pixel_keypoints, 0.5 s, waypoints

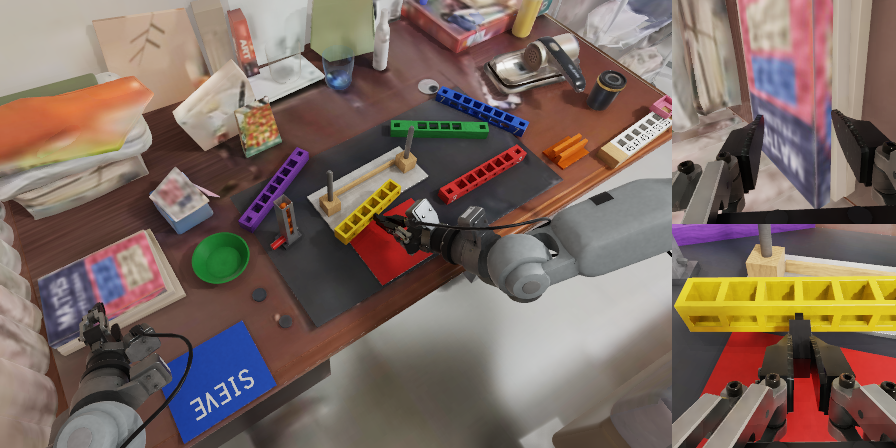R 98 -6 892, -61 -23 76, 69 -62 37, 14. L -405 164 765, -45 -33 83, 28 83 48, 46. Camera 814, -1 -52 -86

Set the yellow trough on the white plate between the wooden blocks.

R594506526552483532559476524 L273697500281656498262619502
